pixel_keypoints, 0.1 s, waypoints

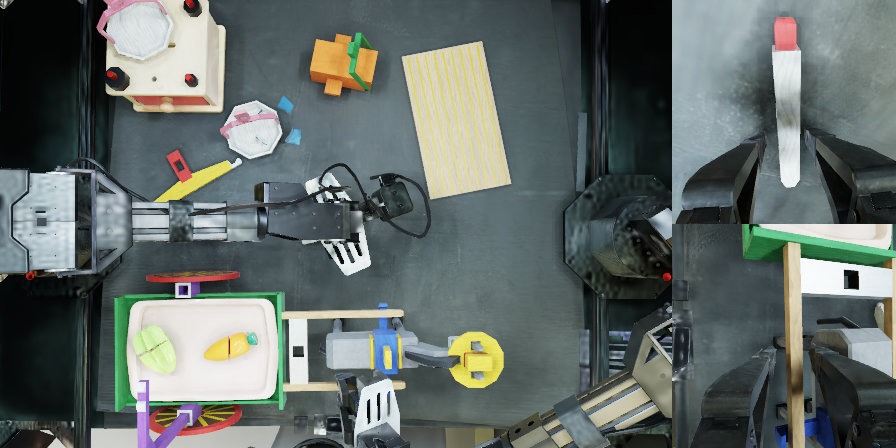R 9 237 725, -50 -26 83, -2 -95 -31, 24. L -5 6 837, 1 4 100, 40 91 -4, 29. Camera 852, -1 -3 -100

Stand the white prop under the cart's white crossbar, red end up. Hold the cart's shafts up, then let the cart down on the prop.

R555819501506761500506726501 L496502500503522500492488499
